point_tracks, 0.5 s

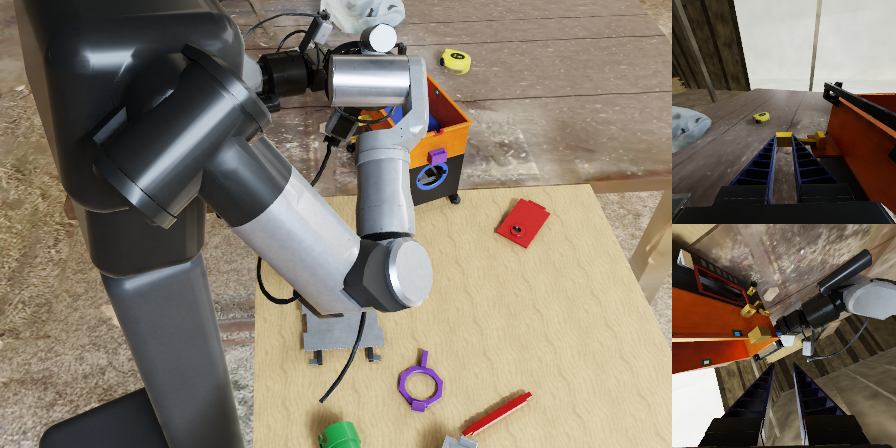R 29 -260 1118, -11 -20 97, -91 -38 -18, 28. L 72 -330 1342, 92 -25 31, 40 67 -63, 23. Camera 895, 0 -69 -73
0: (363.3, 68.9, 1.001)
1: (365.7, 76.9, 1.122)
2: (340.0, 64.9, 1.114)
10: (316.6, 72.8, 1.305)
11: (375.8, 67.6, 1.328)
12: (366.6, 56.7, 1.355)

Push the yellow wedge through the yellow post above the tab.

0: (363.4, 68.9, 1.001)
1: (365.8, 76.8, 1.122)
2: (339.9, 64.8, 1.114)
10: (317.7, 74.3, 1.301)
11: (374.6, 66.1, 1.332)
12: (370.4, 61.0, 1.344)
